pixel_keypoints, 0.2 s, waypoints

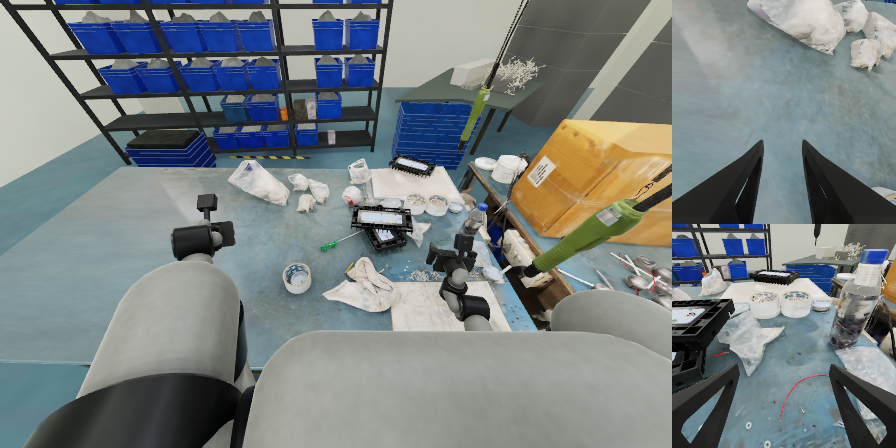R 366 76 720, 16 -54 83, 99 11 -12, 89. L -335 27 654, -12 -5 99, 99 -12 12, 38. Base. Camera 647, 0 -70 -72

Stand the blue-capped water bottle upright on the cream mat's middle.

R626564517601523519639535502 L372520500402511501379515499 B500500500
